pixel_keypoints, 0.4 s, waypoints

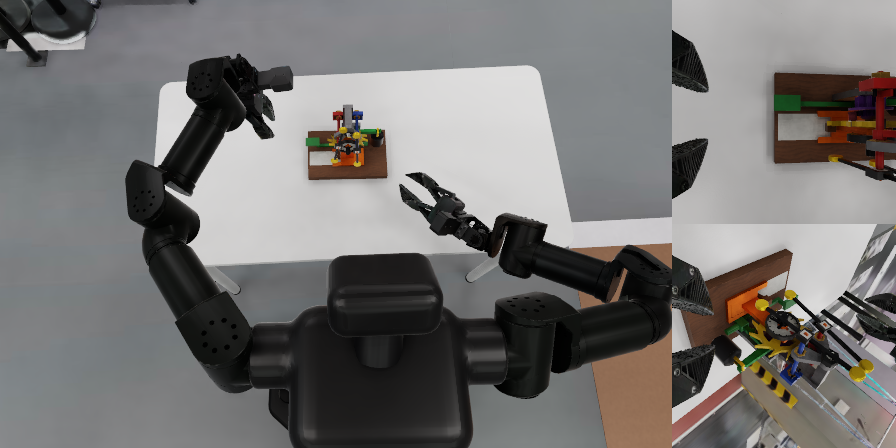R 183 -112 1207, -64 -59 49, 45 -81 -37, 27. L -169 -254 1210, 26 29 92, 2 95 -30, 42. Camera 1250, -1 -30 -95

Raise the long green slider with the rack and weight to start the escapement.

R604475500564450501575423499 L416308506436363504436327506
